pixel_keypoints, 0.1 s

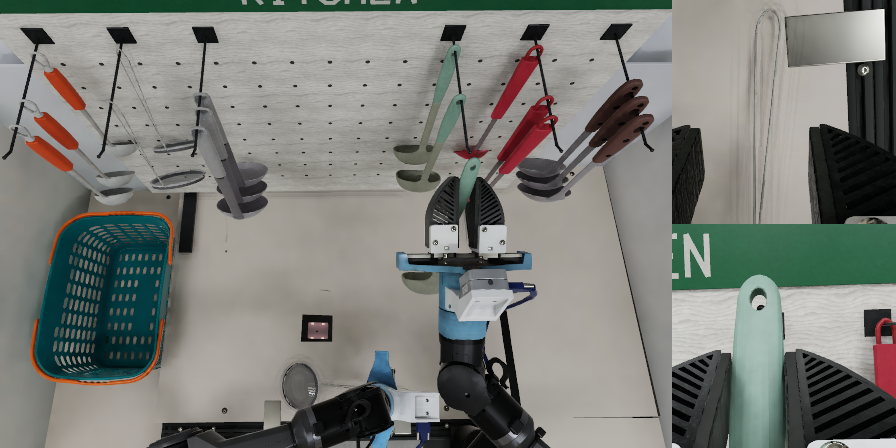R 160 -46 541, 0 -100 -8, 100 -1 4, 20. L 98 331 835, 23 29 93, -7 96 -28, 39. Camera 1021, 1 -32 -95

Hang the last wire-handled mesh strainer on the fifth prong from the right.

R627585493621443492636442490 L551768510556784510558731510
